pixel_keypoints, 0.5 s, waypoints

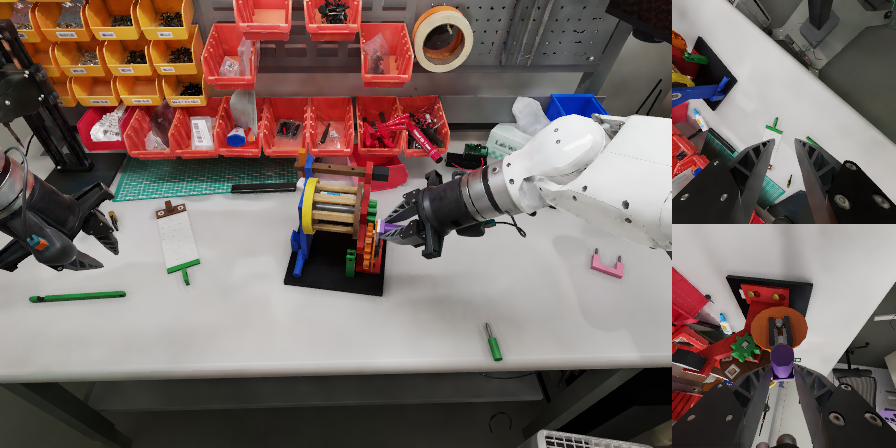R 82 5 662, -68 28 68, -15 85 -50, 24. L -333 44 572, 17 49 86, -74 63 -22, 22. Camera 672, 0 -67 -74

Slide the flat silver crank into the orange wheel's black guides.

R610479521549504510549519528 L202481500256562499283530501
